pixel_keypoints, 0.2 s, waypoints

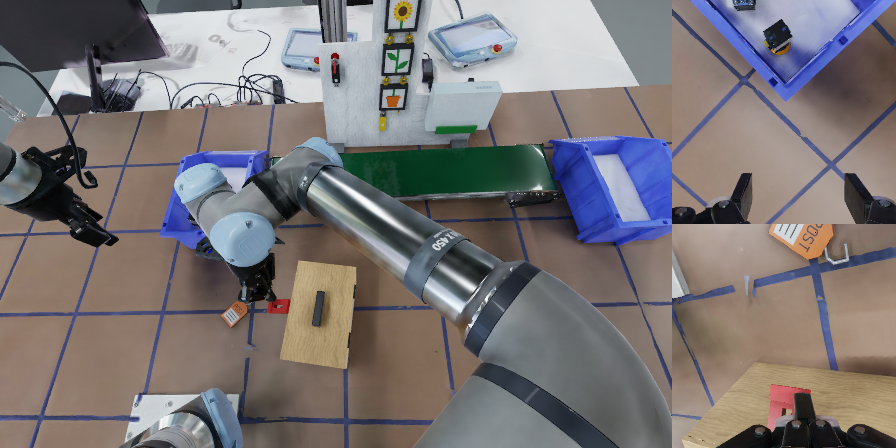R -146 160 684, 22 73 64, 24 -68 69, 0. L -468 11 624, 6 41 91, 71 62 -33, 68. Camera 814, -6 -41 -91

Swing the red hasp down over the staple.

R423560526444619517448604523 L217465500279527502261489498
